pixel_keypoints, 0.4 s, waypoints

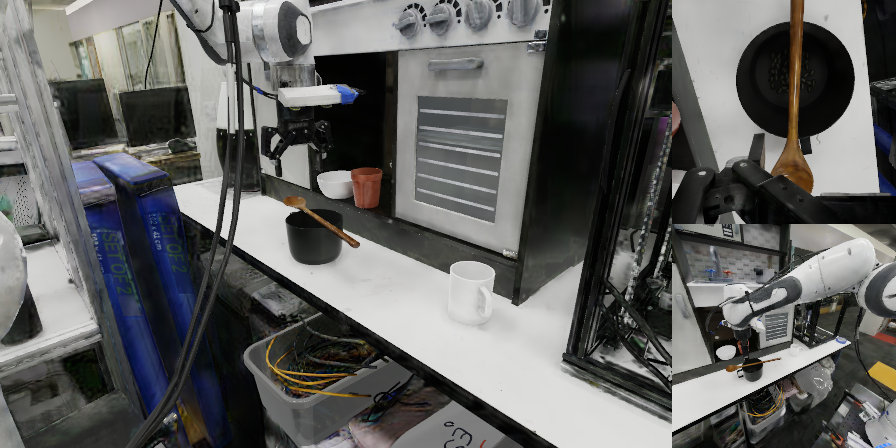R -76 -106 872, 4 94 34, -89 19 -42, 88. Camera 398, -3 -93 -36

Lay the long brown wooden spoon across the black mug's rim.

R459341503486422503438433504
